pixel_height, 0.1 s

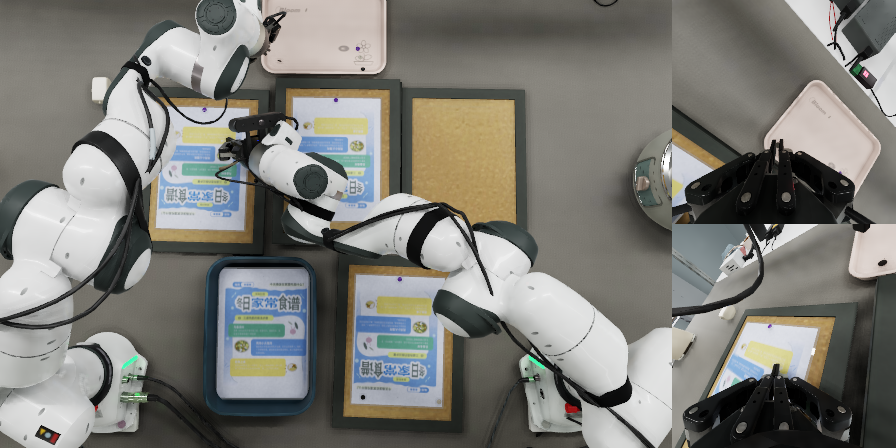R -249 1239 309, -59 70 39, 81 50 31, 0. L -163 1188 518, 10 96 25, 73 -24 64, 9. Camera 1267, 0 100 9, 100 0 0

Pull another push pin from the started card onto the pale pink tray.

R231144018500500499499 L273046067498495495491
